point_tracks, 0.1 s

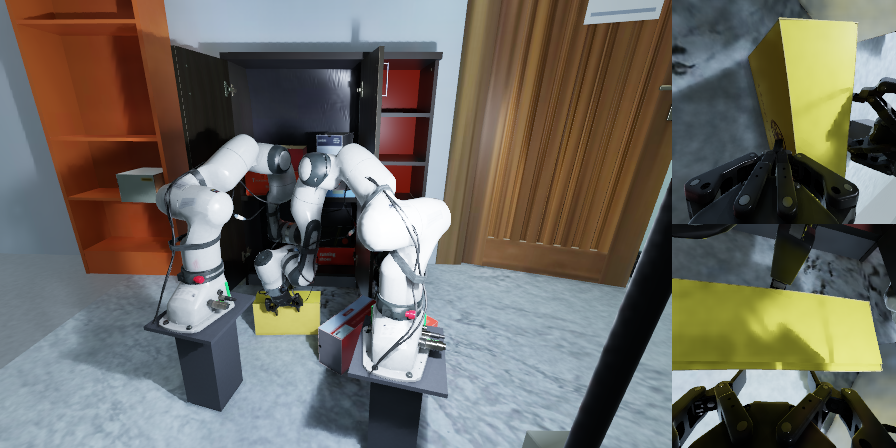R -204 378 1329, 15 73 66, 99 -16 -4, 90. L -213 328 1442, -20 97 -14, -14 -17 -98, 1. Camera 921, 1 -94 -33
0: (280.8, 296.1, 1.249)
1: (275.7, 314.4, 1.331)
2: (300.8, 310.5, 1.327)
10: (295.7, 269.2, 1.458)
11: (289.5, 294.9, 1.432)
12: (290.7, 294.6, 1.452)

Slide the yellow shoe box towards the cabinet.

0: (280.6, 295.6, 1.252)
1: (275.6, 314.0, 1.333)
2: (300.7, 310.0, 1.329)
10: (294.9, 269.3, 1.449)
11: (288.5, 295.2, 1.422)
12: (289.7, 295.0, 1.442)
